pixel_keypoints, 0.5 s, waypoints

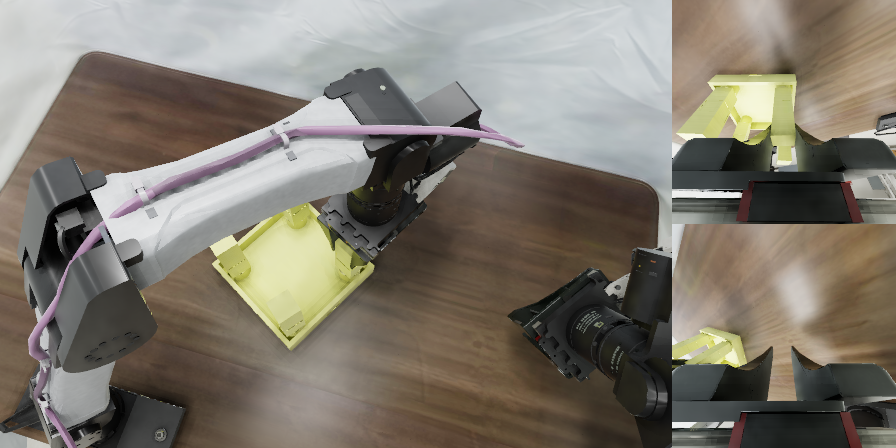R 236 121 593, -5 -15 99, 65 75 14, 28. L 17 32 602, 2 36 93, 70 66 -27, 30. Camera 683, 0 -37 -93

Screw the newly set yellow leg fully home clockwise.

R745708500680627501701665500 L516486510510550514516529502
